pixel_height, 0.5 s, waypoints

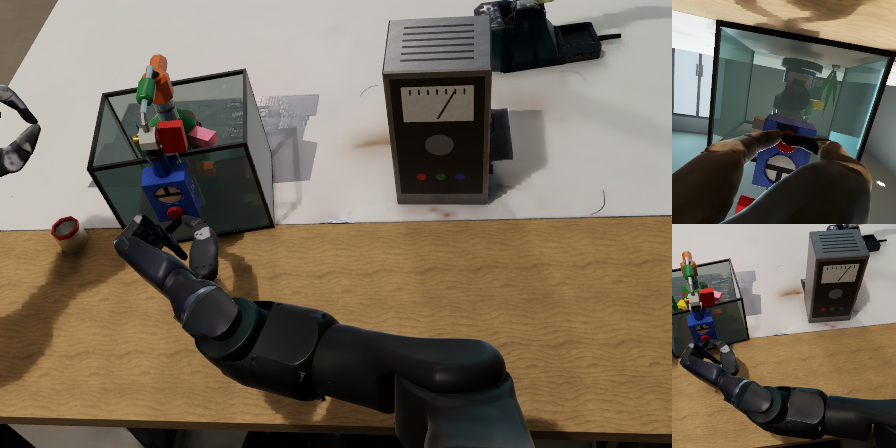R -278 613 544, 3 21 98, -98 18 -1, 0, tips -19 84 178, -21 115 185, -26 87 129, -44 91 126, -64 96 121. L -383 449 554, 84 37 39, 3 -76 65, 0, tips 11 105 156, 9 140 158, 19 114 109, 37 109 105, 54 114 103. Camera 710, -11 76 64, 99 14 0

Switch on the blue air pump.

R182216099501500501500t500500500i500500500 L035123260499499500500t500500500i500500500r500500500
